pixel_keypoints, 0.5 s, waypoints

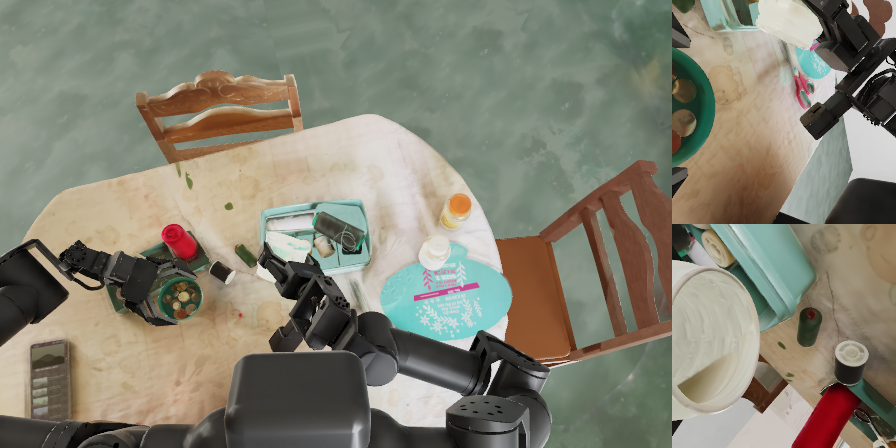R -107 52 1087, -44 -56 70, -75 -20 -63, 87. L -290 148 1058, 82 42 39, -31 89 -33, 85. Camera 1171, 0 -34 -94

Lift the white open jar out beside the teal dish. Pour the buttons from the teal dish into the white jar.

R477607488464574492433542495 L291579501341649502360581499
